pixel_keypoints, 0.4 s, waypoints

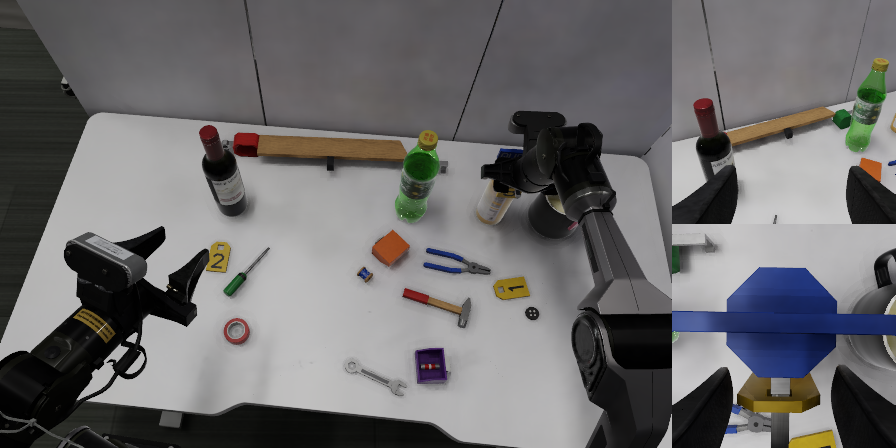R 300 -69 895, 2 12 99, 100 8 -3, 51. L -192 31 653, 44 -59 68, 89 40 -22, 59. Camera 938, 0 -46 -89

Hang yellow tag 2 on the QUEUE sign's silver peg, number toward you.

R706415486657434488703440488 L272641500372559499316517501
